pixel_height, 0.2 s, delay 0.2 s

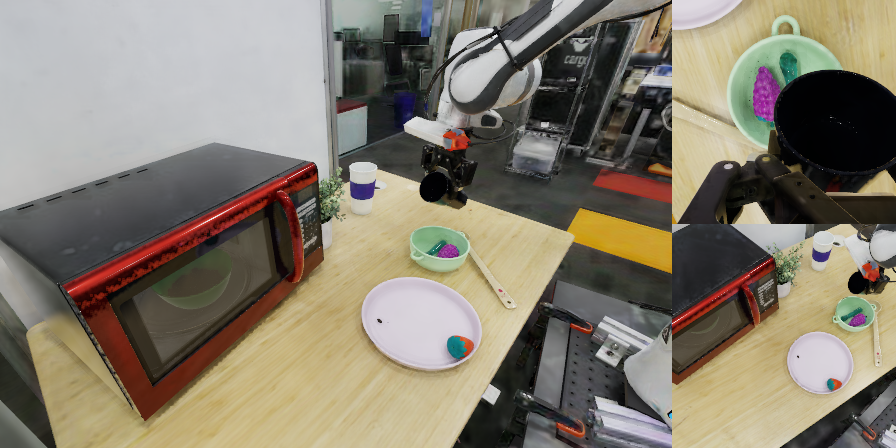R 259 360 729, -4 100 1, -53 -3 85, 72. Camera 554, 0 53 85, 100 0 0

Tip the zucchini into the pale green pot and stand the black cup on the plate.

R428198202480505535460
